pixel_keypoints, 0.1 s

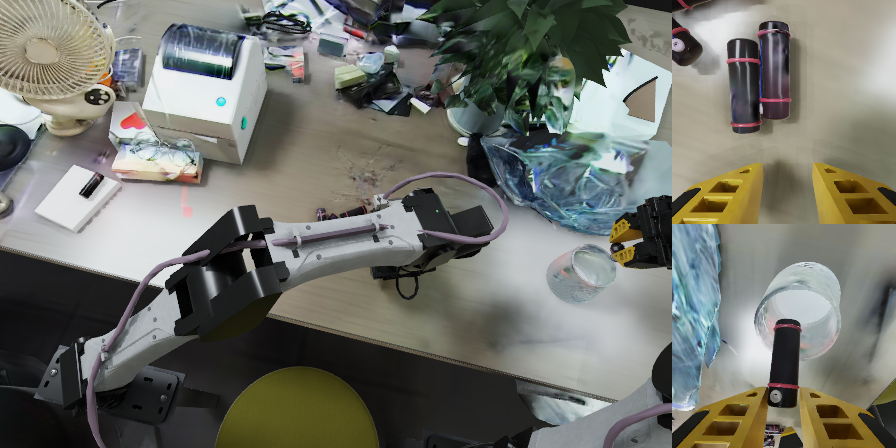R 441 36 617, -21 31 93, -5 94 -33, 18. L 96 65 719, -10 17 98, 98 -14 13, 29. Camera 698, 7 -43 -90

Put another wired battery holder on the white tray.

R856505509777529503780552510 L568544523563553520535559517
